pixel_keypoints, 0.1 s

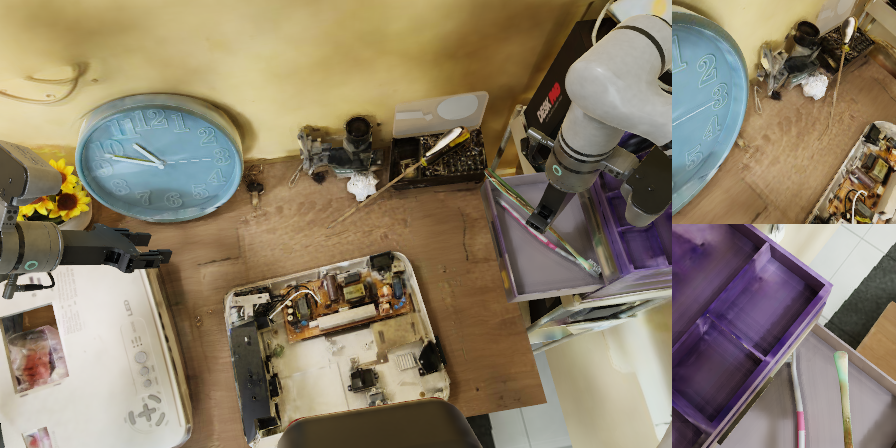R 286 -2 773, 11 43 90, -67 70 -25, 7. L -247 31 745, 55 4 83, 74 44 -51, 44. Camera 962, 0 -35 -94

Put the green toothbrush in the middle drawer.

R734427499715486498706501500 L228534500329553498300518502
